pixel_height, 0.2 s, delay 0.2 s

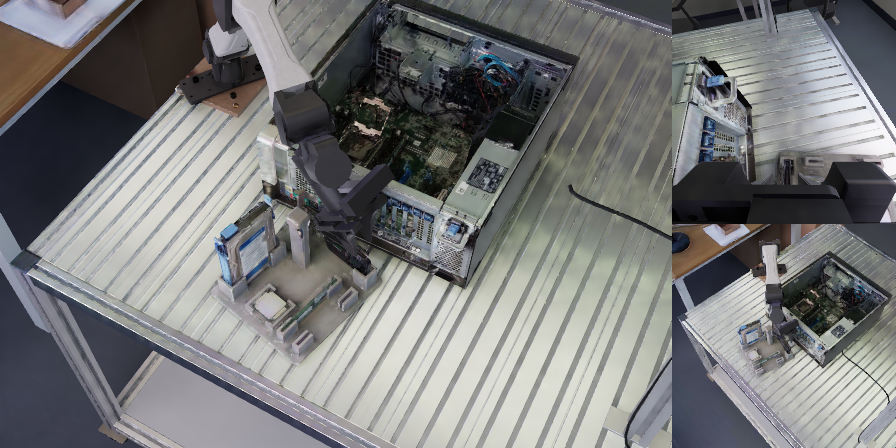R 34 1128 780, 54 73 -42, -65 6 -76, 34. Camera 1235, 0 81 59, 100 0 0

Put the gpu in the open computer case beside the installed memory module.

R358256070502501504499
